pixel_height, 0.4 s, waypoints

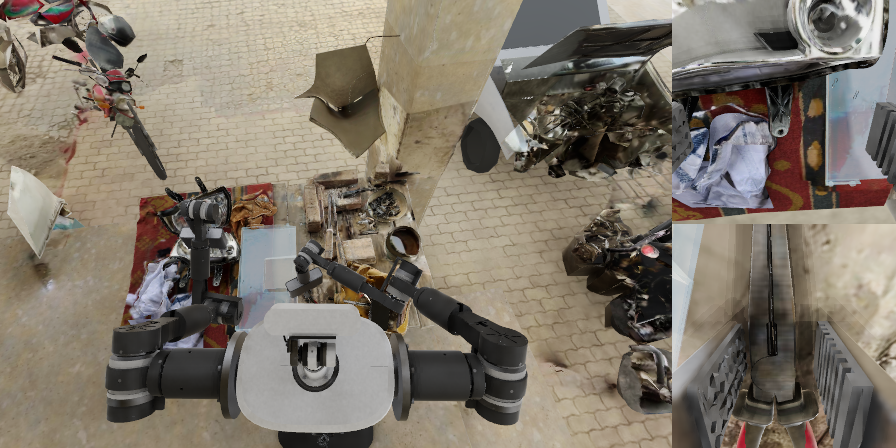R -107 1367 504, 1 100 0, 87 -1 49, 30. L -460 1167 590, -2 100 -3, 100 2 -2, 80. Camera 1383, 1 85 52, 100 -1 0

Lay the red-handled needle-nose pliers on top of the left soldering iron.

R307293014501499500470 L212252215
